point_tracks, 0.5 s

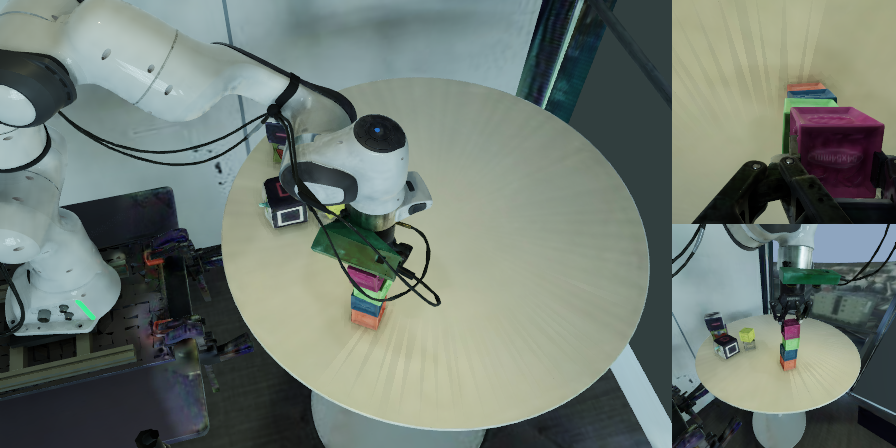R 57 75 1202, 0 58 82, -90 -35 25, 50. Camera 1216, 0 -58 -81
0: (371.5, 227.2, 1.104)
1: (386.7, 273.6, 1.193)
2: (350.6, 259.1, 1.211)

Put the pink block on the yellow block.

0: (369.5, 206.2, 1.086)
1: (374.2, 250.7, 1.180)
2: (358.4, 244.4, 1.188)
